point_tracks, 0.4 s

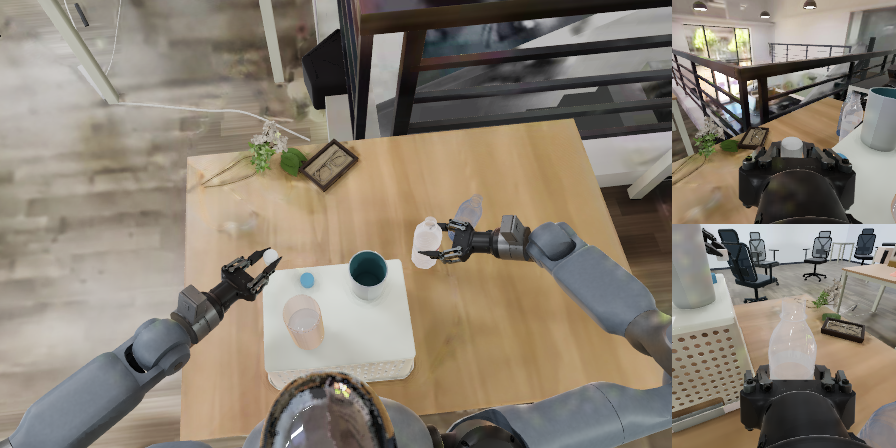R 216 40 1190, -81 -1 59, 29 -87 39, 63. L -136 67 1051, 59 -51 63, 78 57 -27, 32. Camera 1250, -2 -41 -91
0: (472.2, 242.0, 1.119)
1: (420.5, 255.9, 1.173)
2: (428.2, 225.6, 1.206)
10: (232.7, 288.2, 0.976)
11: (281.9, 262.4, 1.044)
12: (263.9, 248.2, 1.058)

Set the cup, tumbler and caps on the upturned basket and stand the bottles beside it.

0: (497.3, 249.9, 1.108)
1: (445.7, 254.0, 1.172)
2: (450.0, 238.6, 1.188)
10: (232.4, 296.1, 0.973)
11: (278.3, 267.6, 1.044)
12: (271.8, 261.8, 1.050)
